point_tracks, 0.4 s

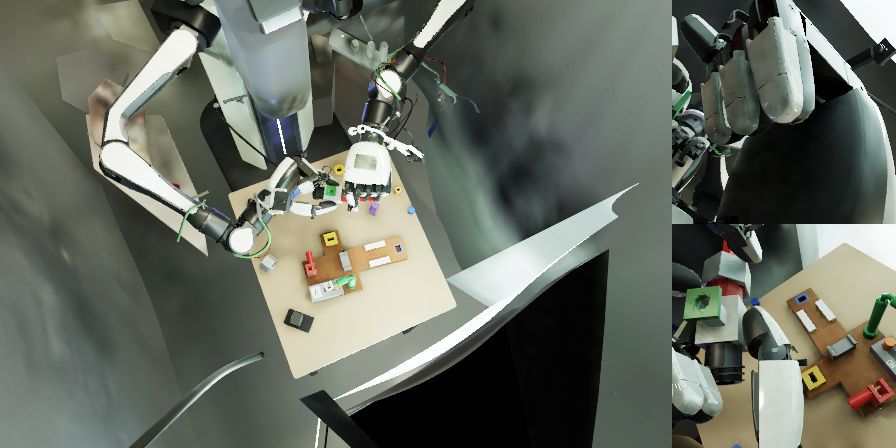R -7 -68 1319, 75 20 64, -14 98 -14, 30, tips 43 101 66, 46 45 72, 22 75 5, 35 74 -9, 46 75 -28. L 51 -67 1304, -55 37 75, -17 83 -53, 52, tips 37 -113 75, 39 -35 77, 22 -73 14, 36 -74 -2, 51 -73 -16. Camera 1452, 0 -28 -96
0: (290.1, 180.5, 1.242)
1: (334.4, 182.7, 1.322)
2: (331.3, 204.6, 1.315)
3: (0.043, 0.101, 0.066)
4: (0.046, 0.045, 0.072)
5: (0.022, 0.075, 0.005)
6: (0.035, 0.074, -0.009)
7: (0.046, 0.075, -0.028)
10: (392.7, 169.8, 1.214)
11: (356.6, 207.0, 1.285)
12: (361.5, 180.7, 1.323)
13: (0.037, -0.113, 0.075)
14: (0.039, -0.035, 0.077)
15: (0.022, -0.073, 0.014)
16: (0.036, -0.074, -0.002)
17: (0.051, -0.073, -0.016)

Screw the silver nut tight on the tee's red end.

0: (291.9, 177.2, 1.251)
1: (335.1, 190.5, 1.327)
2: (333.2, 204.7, 1.313)
10: (390.1, 181.0, 1.205)
11: (357.7, 214.8, 1.290)
12: (359.9, 182.0, 1.317)
14: (0.039, -0.036, 0.077)
